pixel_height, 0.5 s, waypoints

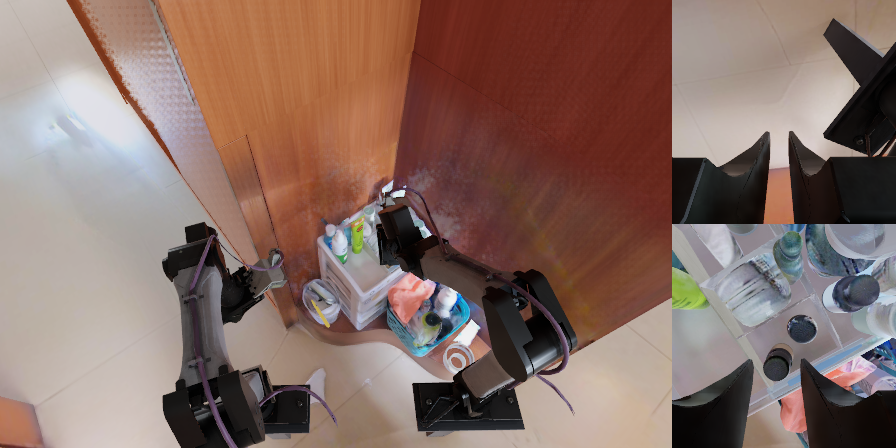R 121 847 494, -9 74 66, 99 0 13, 35. L -232 777 302, 23 97 10, 47 -2 -88, 13. Camera 1160, -2 82 57, 100 2 0

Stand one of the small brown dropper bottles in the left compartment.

R390254299497500498501 L237314382500500500499
